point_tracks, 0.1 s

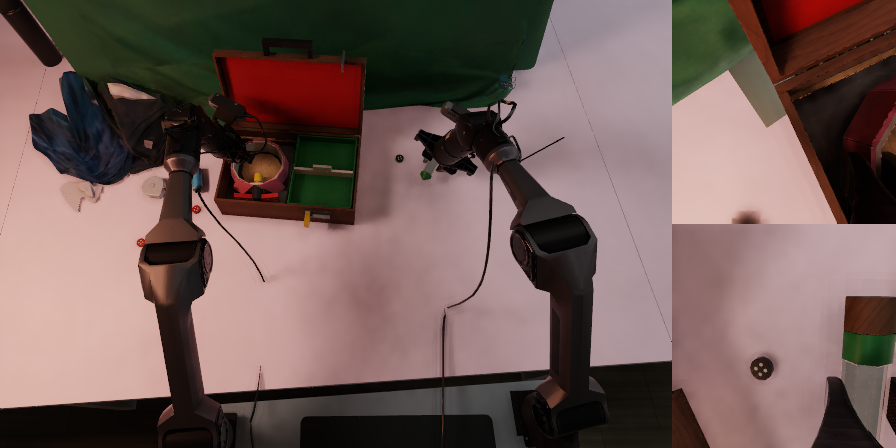R 223 -141 1005, -13 13 98, 84 55 4, 28. L -224 -163 1002, 19 7 98, 86 46 -20, 8. Camera 903, -2 -42 -91
0: (455.4, 145.3, 0.887)
1: (425.6, 155.7, 1.004)
2: (443.1, 167.3, 1.006)
10: (212.5, 138.1, 0.884)
11: (242.1, 154.6, 0.999)
12: (231.8, 149.3, 1.004)

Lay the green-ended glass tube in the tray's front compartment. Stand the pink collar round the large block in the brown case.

0: (455.5, 150.9, 0.868)
1: (425.8, 160.9, 0.985)
2: (439.8, 169.7, 0.988)
10: (213.5, 137.3, 0.881)
11: (246.0, 154.8, 0.995)
12: (230.6, 146.8, 1.003)
